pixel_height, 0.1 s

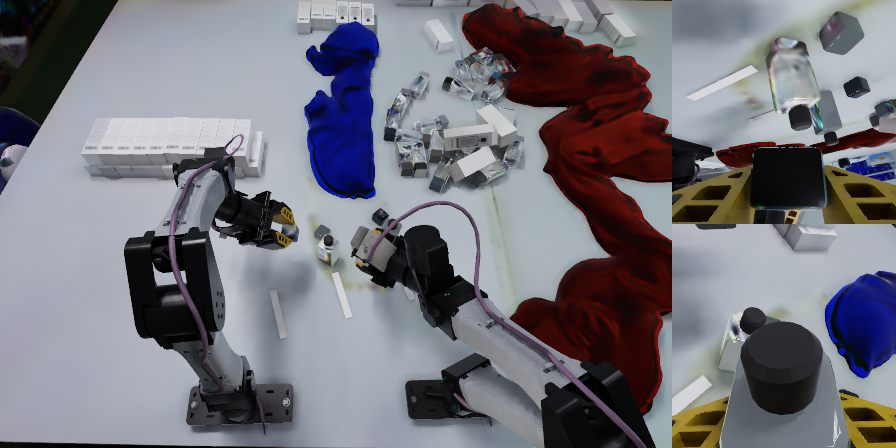R 64 729 385, -58 48 66, 49 -44 75, 34. L -98 722 415, 69 72 4, 13 -17 98, 31. Camera 867, 0 86 52, 100 0 0

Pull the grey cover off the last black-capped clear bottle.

R367247138500500500466 L277239107495512513469
